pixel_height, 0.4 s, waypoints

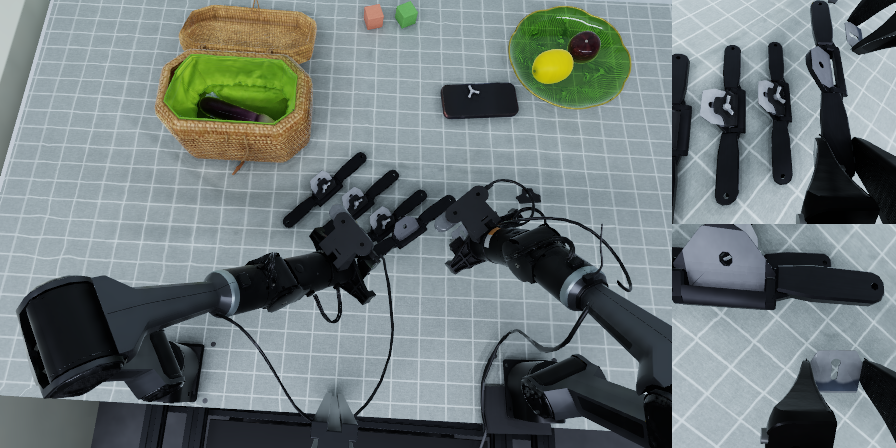R 232 818 236, -13 92 38, 78 -14 61, 44. L 55 797 191, 62 72 32, 58 -15 -80, 24. Camera 878, 0 95 30, 100 0 0

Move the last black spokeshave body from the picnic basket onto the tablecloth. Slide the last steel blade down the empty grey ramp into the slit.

R446250056522498522495 L376272039510498508477
